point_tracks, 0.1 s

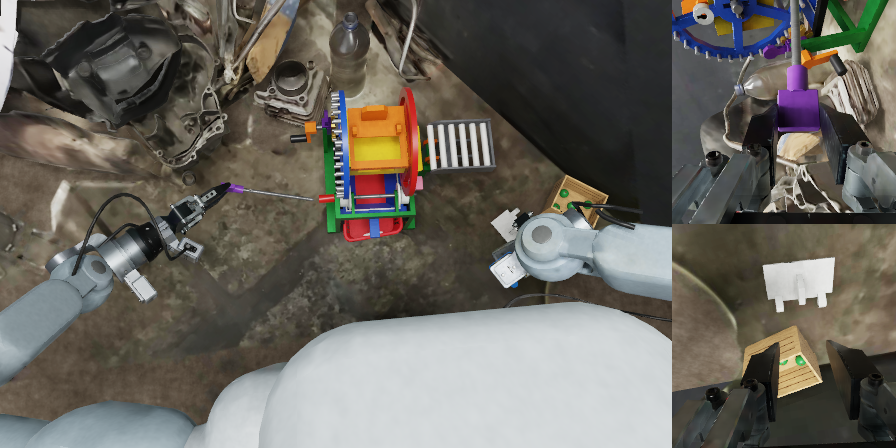R 380 16 1048, 26 -7 96, -60 -79 11, 33. L -209 -65 1013, 73 -56 38, -28 26 92, 26. Camera 1194, 0 -22 -98
0: (538.0, 237.9, 0.932)
1: (540.6, 242.9, 1.045)
2: (523.2, 221.4, 1.051)
10: (170.4, 225.2, 0.967)
11: (223.7, 193.0, 1.035)
12: (225.9, 185.2, 0.992)

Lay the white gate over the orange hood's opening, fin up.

0: (530.2, 239.9, 0.970)
1: (537.2, 244.3, 1.080)
2: (519.9, 223.2, 1.088)
10: (170.4, 225.2, 0.968)
11: (224.3, 190.9, 1.023)
12: (225.3, 187.5, 1.004)
